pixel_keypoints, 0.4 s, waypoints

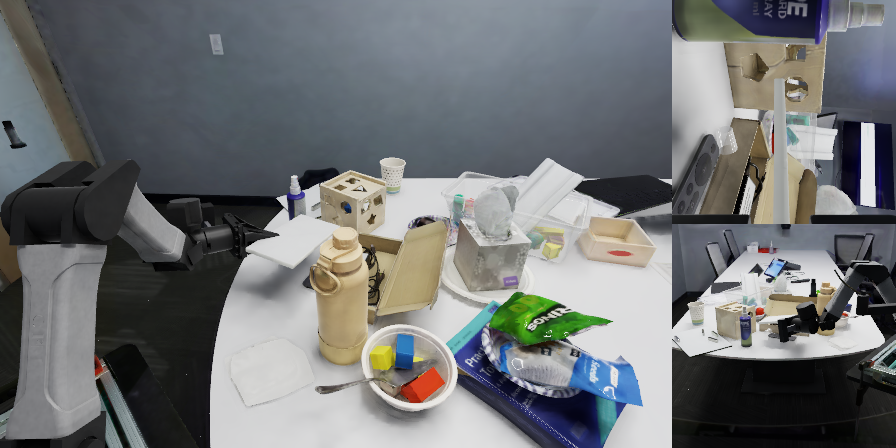R -141 30 763, 80 -17 58, 11 -90 -42, 3. Camera 549, -3 -85 -53

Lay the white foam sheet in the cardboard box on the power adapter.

R442541478488531487489521492
